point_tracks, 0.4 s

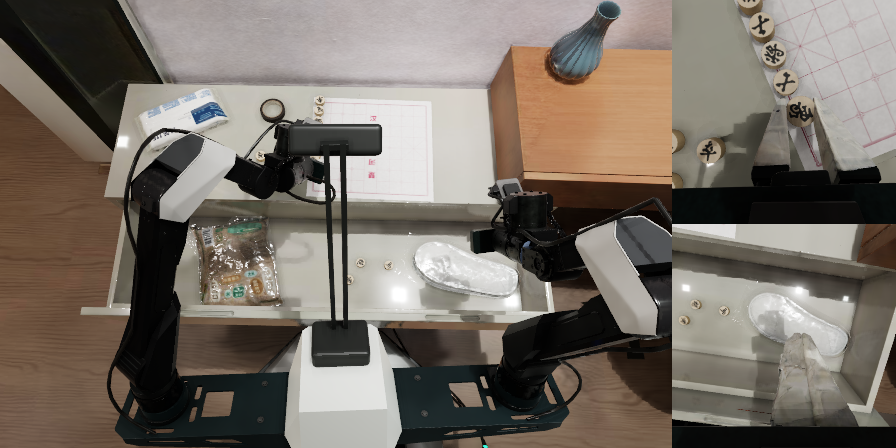R 318 16 897, -5 -17 98, 99 -12 3, 0. L -52 -148 1007, 28 -31 91, 91 39 -15, 23. Camera 1230, -1 -32 -95
0: (514.8, 243.7, 0.779)
1: (483.8, 232.0, 0.897)
2: (493.3, 230.9, 0.898)
10: (295.2, 170.6, 0.898)
11: (322.3, 164.0, 1.004)
12: (305.5, 157.2, 1.010)

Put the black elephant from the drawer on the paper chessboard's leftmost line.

0: (514.7, 243.5, 0.779)
1: (483.8, 231.9, 0.897)
2: (493.2, 230.7, 0.898)
10: (295.2, 172.4, 0.907)
11: (320.0, 164.8, 1.014)
12: (307.3, 159.6, 1.019)
